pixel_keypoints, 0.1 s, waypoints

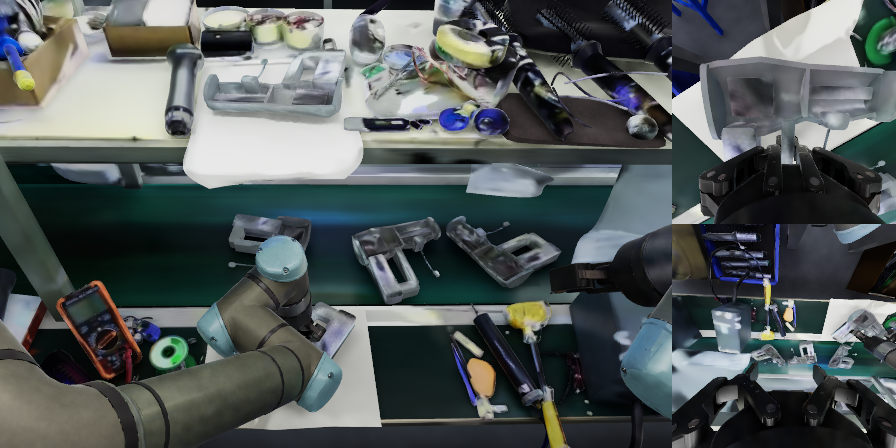R 335 81 651, -3 24 97, -100 1 -3, 87. L -79 225 1008, 1 56 83, -85 -43 30, 19. Camera 952, 2 -68 -73

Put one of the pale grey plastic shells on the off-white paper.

L460652483461687478470695482
